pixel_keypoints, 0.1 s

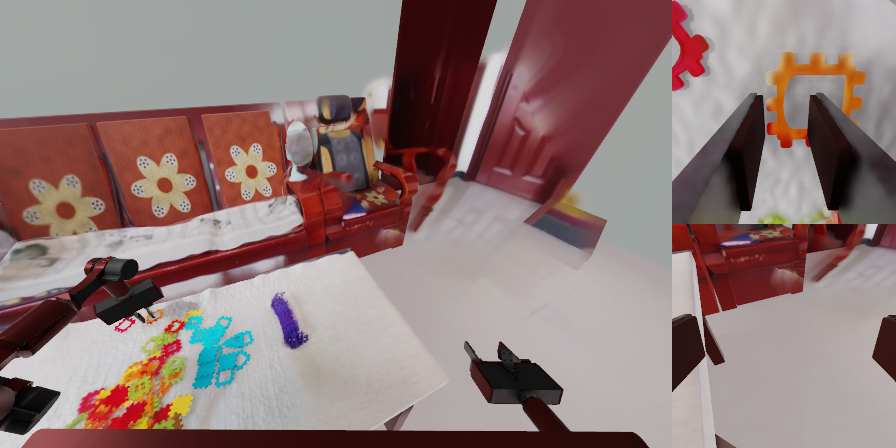R 425 353 652, 1 -22 98, 100 1 -1, 92. L -698 342 845, -5 76 65, 73 -42 54, 23. Base. Camera 793, 0 -81 -58

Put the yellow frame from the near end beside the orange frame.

R680742500 L291608464314630465304639472 B500500499
